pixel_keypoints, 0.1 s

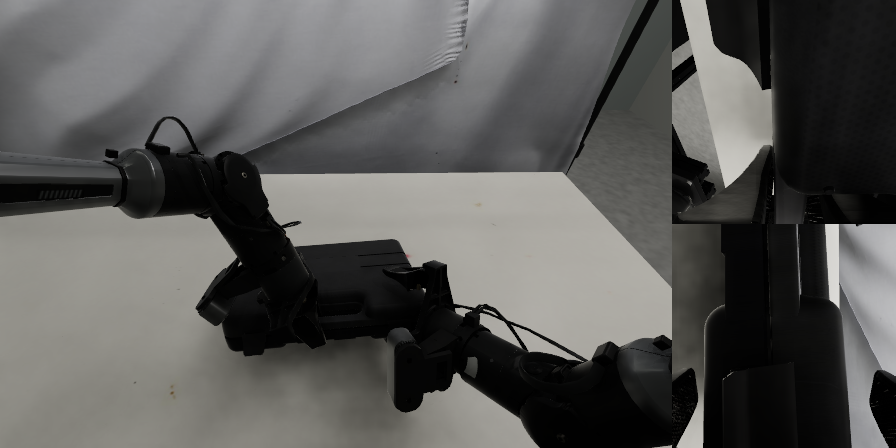R 79 113 455, -53 -18 83, -4 -97 -23, 93. L -28 141 428, 40 85 34, -1 -36 93, 15. Camera 489, -2 -74 -67

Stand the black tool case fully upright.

R623690491550669489550575496 L435549497479652486479668518
